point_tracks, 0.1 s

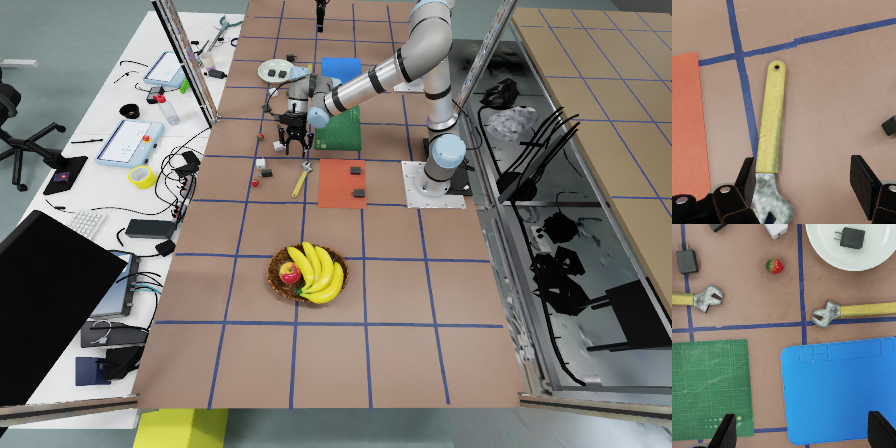R -66 -854 1238, -7 45 89, 5 -89 46, 89. L -170 -288 1197, -12 87 47, -98 -19 10, 68. Camera 1019, 3 -48 -88
0: (321.6, -6.1, 1.131)
1: (319.9, 33.7, 1.213)
2: (321.7, 19.3, 1.263)
10: (297.0, 125.3, 1.141)
11: (285.2, 153.3, 1.202)
12: (305.5, 156.8, 1.193)

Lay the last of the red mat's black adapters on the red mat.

10: (265.1, 124.0, 1.165)
11: (259.6, 155.4, 1.195)
12: (280.7, 153.0, 1.205)
